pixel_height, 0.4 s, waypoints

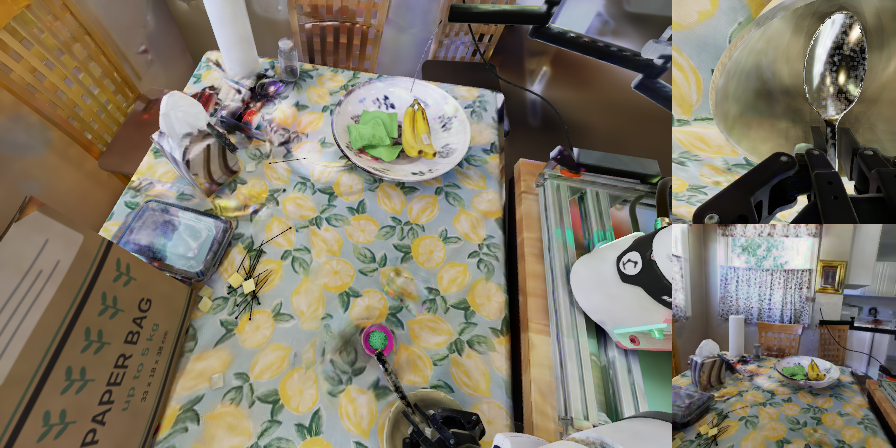R 129 577 -51, -27 86 44, -84 1 -54, 16. Camera 638, 0 89 45, 100 -1 0

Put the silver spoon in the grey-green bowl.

R417420058499501500518
